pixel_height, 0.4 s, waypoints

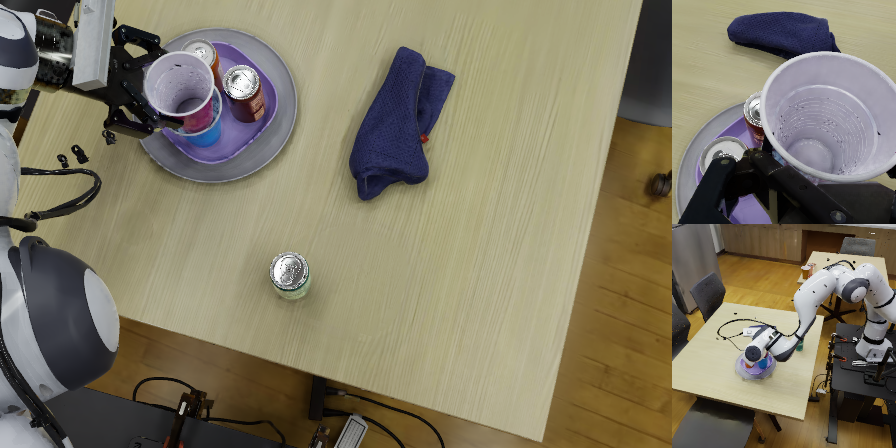R -212 1037 420, 77 64 -3, -1 -3 -100, 79. Camera 1222, 0 97 23, 100 0 0

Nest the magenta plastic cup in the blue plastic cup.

R181093177503498501501
